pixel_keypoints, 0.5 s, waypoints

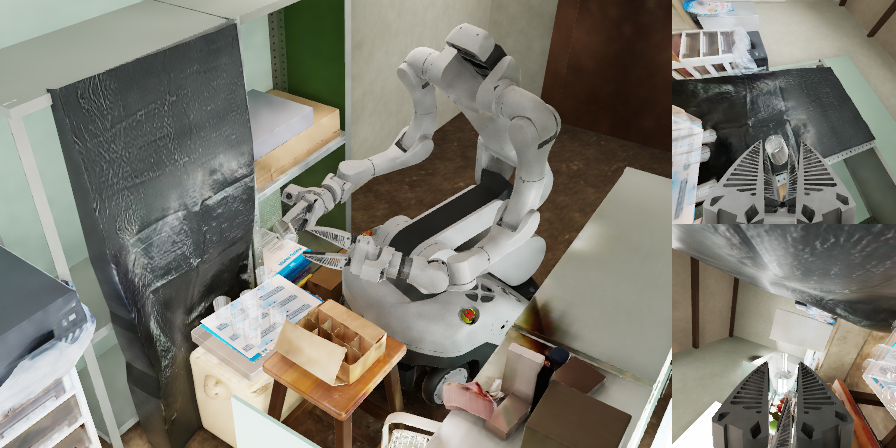R -140 12 1845, -41 37 -83, -32 80 52, 51. L -66 48 1784, -96 -26 6, 21 -90 -38, 62. Camera 1272, 0 -83 -56

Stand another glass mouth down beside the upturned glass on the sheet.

R472490495451493497447521490 L519545500478504499472550501
